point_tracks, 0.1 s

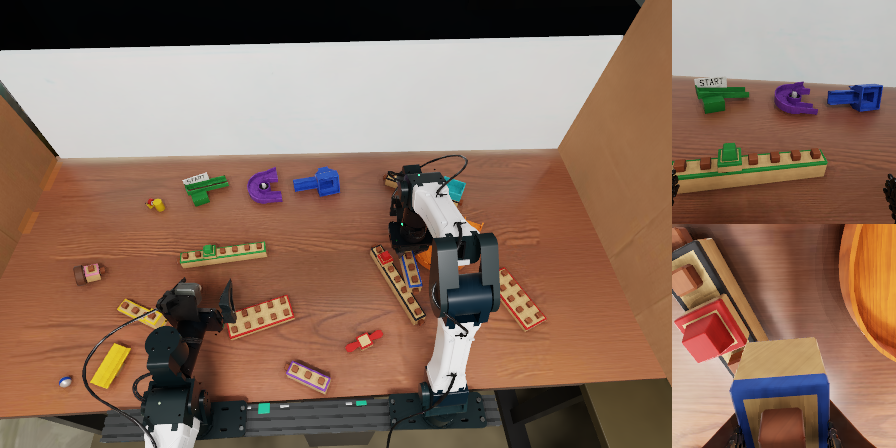R 172 70 998, 1 60 80, 99 -10 7, 31. L -278 133 869, 9 -77 64, 99 3 -11, 103. Camera 964, 0 -56 -83
0: (413.4, 223.5, 0.902)
1: (395.9, 253.7, 0.997)
2: (416.4, 251.6, 1.000)
10: (187.6, 339.2, 0.793)
11: (233.4, 287.3, 0.863)
12: (178.4, 284.8, 0.876)

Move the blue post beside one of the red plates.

0: (429.8, 221.0, 0.894)
1: (416.2, 249.1, 0.993)
2: (424.4, 249.4, 0.993)
10: (187.6, 339.2, 0.793)
11: (233.4, 287.3, 0.862)
12: (178.3, 284.8, 0.876)
